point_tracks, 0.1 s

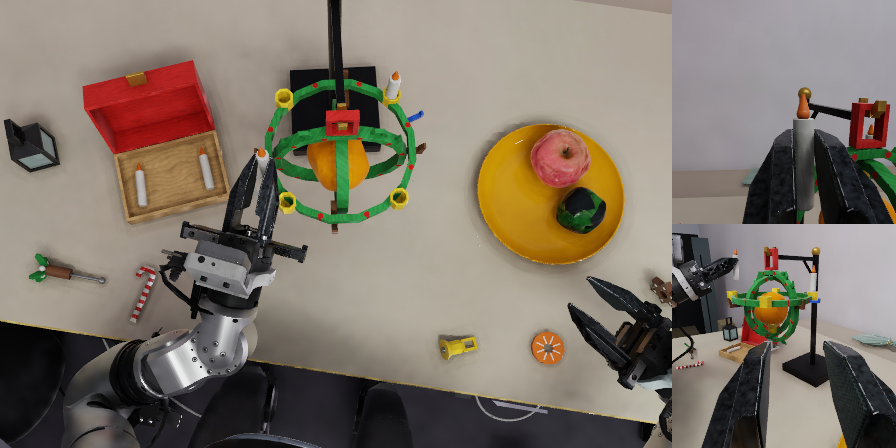R 244 72 617, -76 -64 -12, 61 -77 19, 30. L -68 -51 580, 24 -96 -18, 96 26 -10, 10. Camera 828, 0 -24 -97
0: (673.9, 374.1, 0.631)
1: (573.5, 318.6, 0.612)
2: (601.1, 278.3, 0.622)
10: (234.4, 291.0, 0.601)
11: (277.6, 171.6, 0.578)
12: (246.1, 163.4, 0.581)

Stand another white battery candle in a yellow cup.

0: (674.3, 374.2, 0.631)
1: (573.9, 318.5, 0.612)
2: (601.6, 278.2, 0.621)
10: (242.5, 301.1, 0.603)
11: (281.9, 182.7, 0.576)
12: (260.9, 176.8, 0.578)
